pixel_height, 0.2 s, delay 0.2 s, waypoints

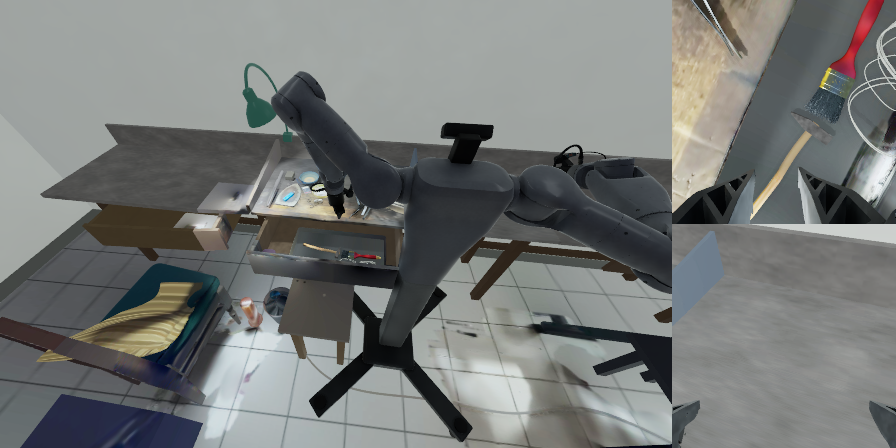R 753 549 790, -20 57 80, 97 2 23, 82. L 3 748 774, 8 100 4, 32 2 -95, 21. Camera 810, 0 72 70, 100 0 0

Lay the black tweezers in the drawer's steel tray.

L355204064494448506501
